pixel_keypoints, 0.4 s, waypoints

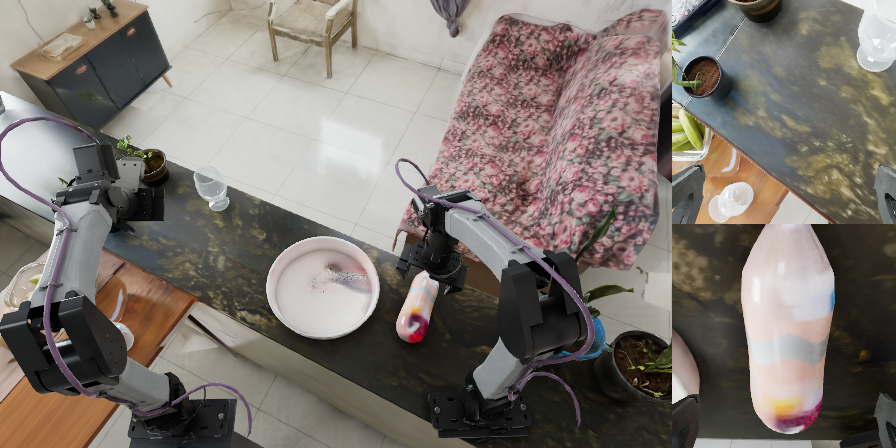R 205 133 880, -4 68 73, 92 32 -24, 90. L -443 -41 864, -20 -1 98, 98 0 20, 89. Camera 914, -2 -57 -82

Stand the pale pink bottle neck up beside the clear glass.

R602538500567575500613600500 L256464463311480465256472475
